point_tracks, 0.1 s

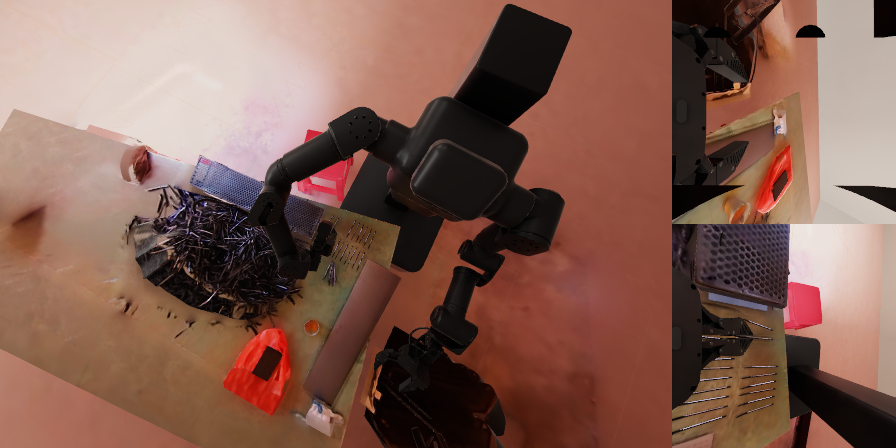R -21 33 1158, 20 -36 91, 93 36 -6, 3. L 177 571 944, -54 73 41, -78 -62 8, 108. Camera 1186, 0 -18 -98
0: (325.0, 242.7, 1.049)
1: (328.9, 230.3, 1.159)
2: (333.6, 232.2, 1.158)
10: (405.9, 363.3, 0.895)
11: (370.7, 368.4, 0.950)
12: (398.5, 391.8, 0.939)

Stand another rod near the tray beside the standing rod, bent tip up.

0: (325.2, 240.8, 1.035)
1: (328.7, 230.1, 1.148)
2: (333.1, 231.8, 1.146)
